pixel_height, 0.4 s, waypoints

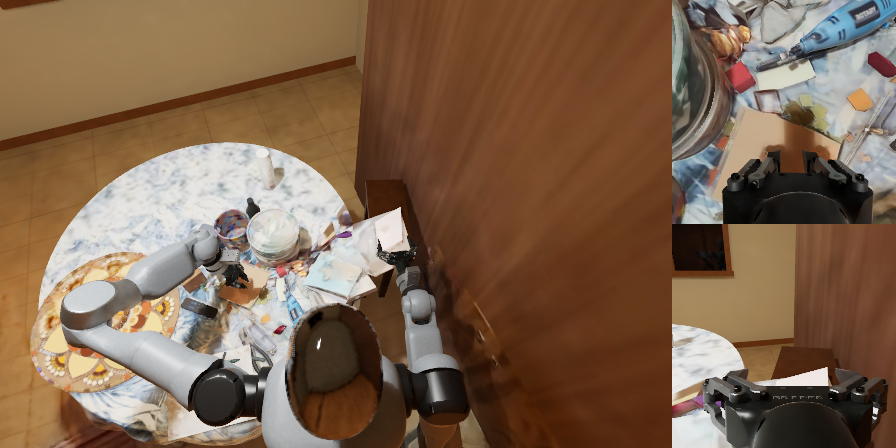R 213 1148 653, -14 24 96, 99 0 15, 102. L -316 1255 512, 28 96 1, -6 2 -100, 27. Camera 1314, 1 85 52, 100 -1 0

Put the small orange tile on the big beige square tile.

L256306062502449480519
